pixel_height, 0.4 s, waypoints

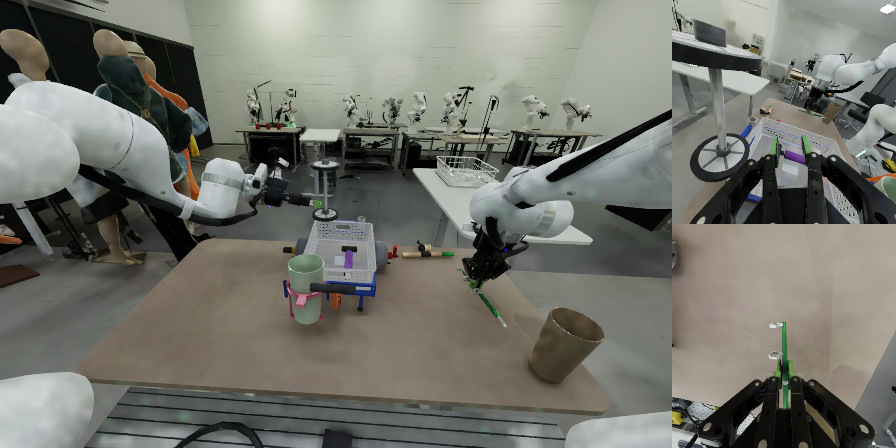R 413 489 553, -11 99 0, 99 11 6, 9. L -51 316 725, 98 22 0, 8 -37 -93, 38. Camera 571, 1 47 88, 100 -1 0

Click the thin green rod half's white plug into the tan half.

R446259154504492533491 L332213269455524487501
